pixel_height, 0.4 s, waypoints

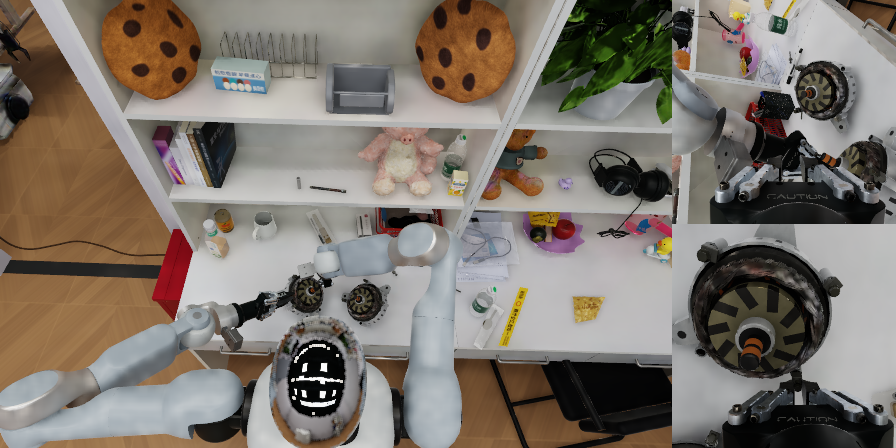R -38 1294 649, -10 96 27, -25 -28 93, 10. L -127 1122 508, 76 42 50, -27 90 -34, 20. Camera 1368, 1 82 57, 100 -1 0

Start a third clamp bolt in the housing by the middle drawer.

R322280074500500500490 L279271324489504488499
